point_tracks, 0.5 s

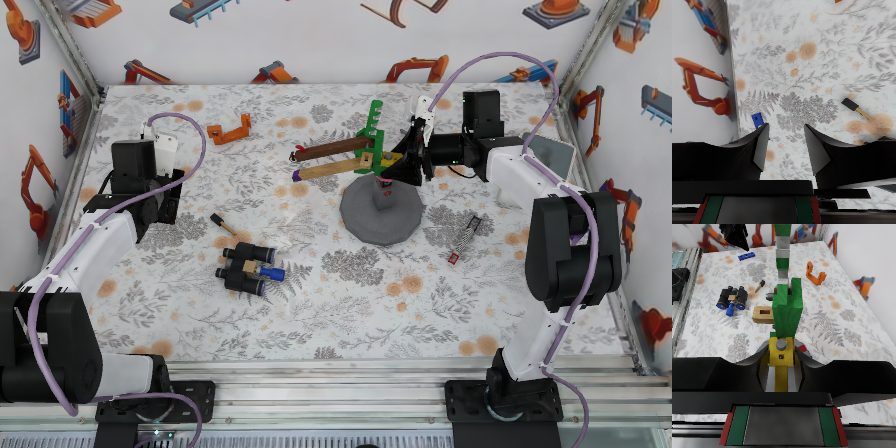R 99 -113 970, -94 -1 34, 19 -85 50, 34. L -358 -39 977, -23 -23 94, 95 18 27, 55. Camera 948, 1 -50 -87
0: (452.3, 162.8, 0.929)
1: (386.1, 176.0, 0.957)
2: (390.1, 153.4, 0.984)
10: (140.9, 217.6, 0.864)
11: (169.4, 207.3, 0.987)
12: (128.4, 199.9, 0.967)

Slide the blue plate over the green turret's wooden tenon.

0: (452.3, 162.8, 0.930)
1: (387.4, 168.7, 0.965)
2: (388.8, 160.4, 0.975)
10: (105.0, 225.1, 0.862)
11: (142.1, 218.9, 0.986)
12: (100.6, 221.4, 0.973)
